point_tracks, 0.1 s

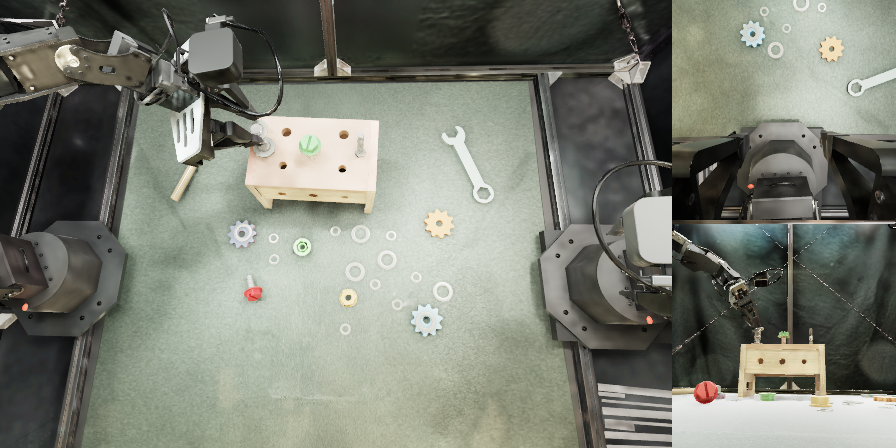R 308 41 374, -16 24 96, 2 -97 24, 58. L -118 -139 505, 65 10 76, -13 -96 24, 31. Camera 645, -5 -25 -97
0: (779.8, 241.2, 0.259)
1: (632.4, 299.7, 0.365)
2: (619.4, 227.1, 0.384)
10: (170.0, 96.0, 0.415)
11: (252.6, 111.7, 0.511)
12: (255.1, 143.4, 0.499)

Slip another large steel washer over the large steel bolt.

0: (780.0, 241.2, 0.259)
1: (632.5, 299.7, 0.365)
2: (619.3, 227.1, 0.384)
10: (177.2, 100.2, 0.420)
11: (254.9, 120.4, 0.520)
12: (256.6, 145.2, 0.510)
